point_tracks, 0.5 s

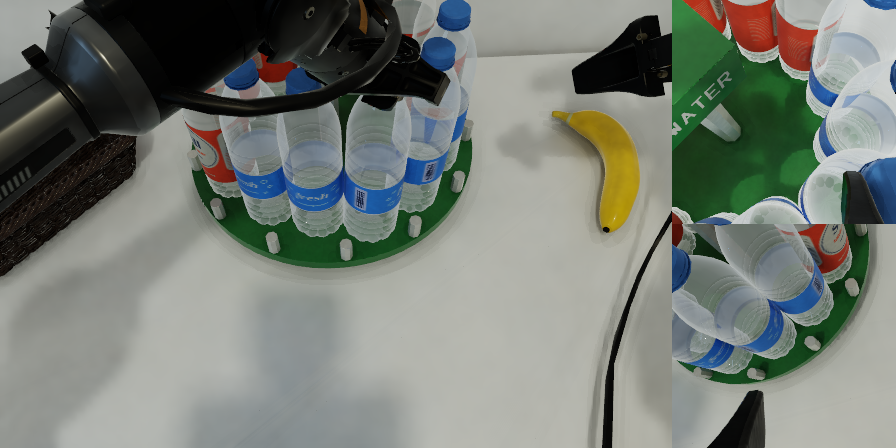R 244 -129 468, -50 4 87, 84 -21 49, 100. L 39 -125 471, 36 0 93, 83 45 -32, 29. Camera 587, -4 -54 -84
0: (800.9, 19.3, 0.364)
1: (582.1, 76.7, 0.438)
2: (665.8, 66.2, 0.498)
10: (328.7, 29.3, 0.359)
11: (407.0, 87.0, 0.463)
12: (357.0, 65.7, 0.479)

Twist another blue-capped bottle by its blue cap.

0: (800.6, 19.2, 0.364)
1: (581.9, 76.6, 0.438)
2: (665.5, 66.1, 0.498)
10: (285.6, -19.7, 0.348)
11: (399.9, 60.5, 0.435)
12: (373.6, 32.4, 0.453)
